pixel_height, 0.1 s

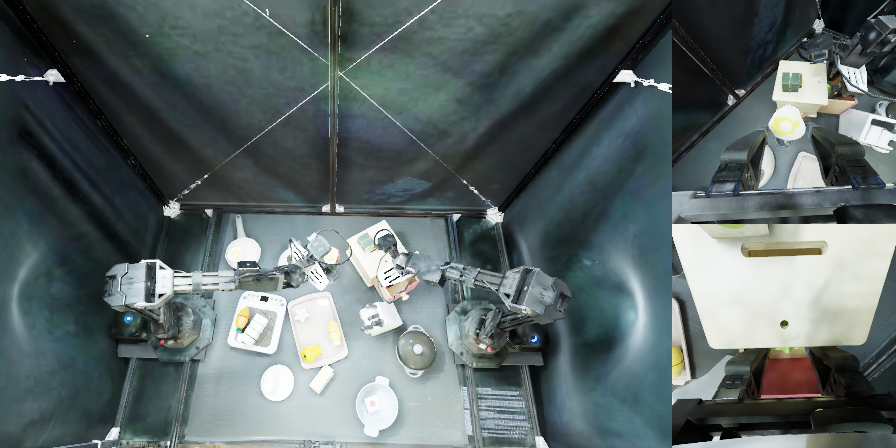R 194 1171 385, -12 98 18, 86 1 50, 46. L -10 1040 398, 60 61 52, 64 2 -77, 51. Camera 1237, 1 90 44, 100 -1 0

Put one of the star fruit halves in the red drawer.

R392276066500500500462 L329257197500500500460
